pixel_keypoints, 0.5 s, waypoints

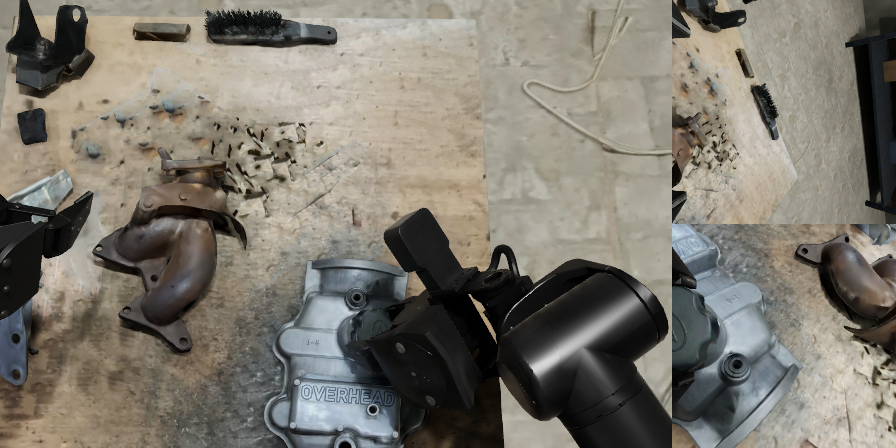R 44 128 908, -58 17 80, 64 -51 57, 61. L -269 -56 744, 43 -52 74, 85 51 -14, 105. Camera 972, 0 -28 -96

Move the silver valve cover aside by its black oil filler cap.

R620631465534652483557624457
